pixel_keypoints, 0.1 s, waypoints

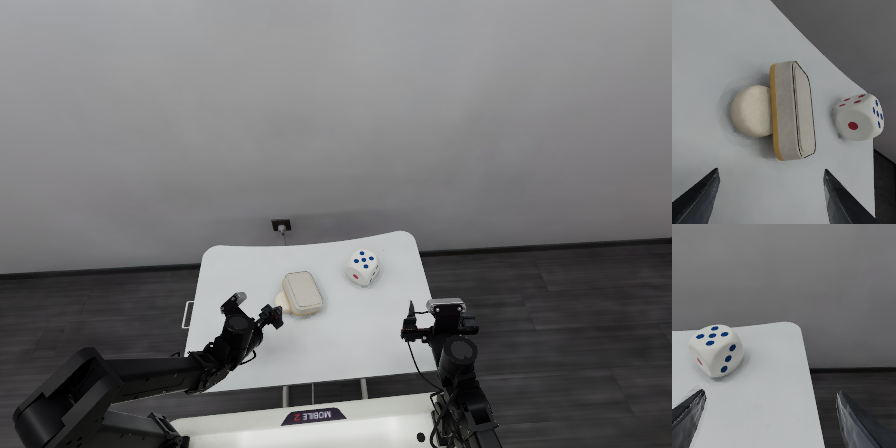R 227 195 815, -4 -60 80, 100 -4 3, 83. L -172 240 887, 31 -24 92, 70 -60 -39, 65. Camera 952, -2 -62 -79

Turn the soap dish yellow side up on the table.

L420669526454623523439647520
